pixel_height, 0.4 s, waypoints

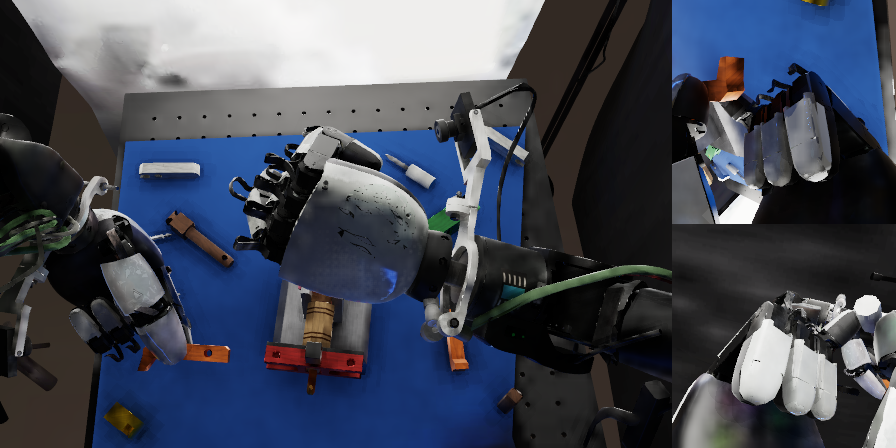R -39 482 281, -63 72 29, 77 64 8, 11, tips 47 92 64, 49 53 69, 27 75 4, 40 74 -11, 54 71 -26. L -138 599 181, 92 16 -36, -4 95 32, 11, tips 31 -93 69, 27 -57 71, 13 -73 13, 26 -76 -3, 41 -77 -15. Camera 684, 0 89 46, 100 0 0

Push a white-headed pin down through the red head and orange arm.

R298228209543456483490t500501500i500500500 L200349092464501495489t500500500
